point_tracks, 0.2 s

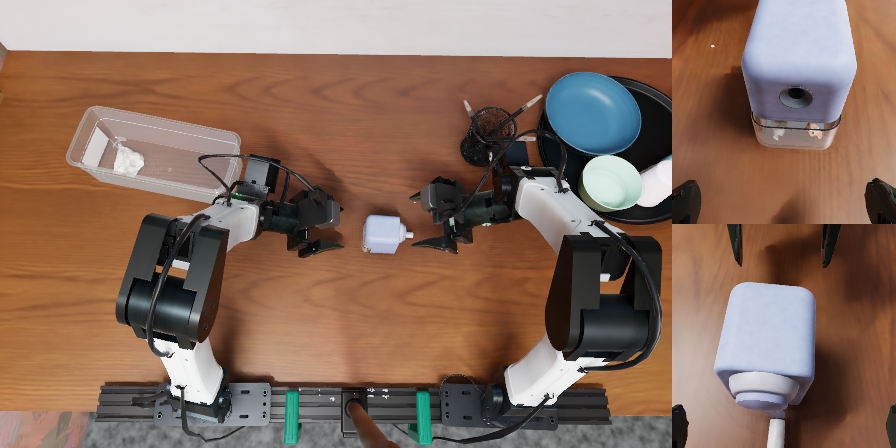R 152 -4 856, -82 16 55, 0 -96 28, 85. L 2 9 888, 86 16 49, 1 94 -33, 71. Camera 895, 1 -33 -94
0: (482.3, 209.9, 0.790)
1: (419.6, 249.2, 0.841)
2: (416.6, 194.9, 0.871)
10: (279.8, 218.0, 0.829)
11: (337.1, 251.4, 0.873)
12: (336.8, 206.5, 0.902)

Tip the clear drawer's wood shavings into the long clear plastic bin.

0: (470.1, 217.3, 0.783)
1: (404.8, 253.5, 0.831)
2: (406.0, 199.0, 0.865)
10: (294.6, 214.7, 0.840)
11: (349.9, 249.5, 0.882)
12: (350.4, 205.0, 0.913)
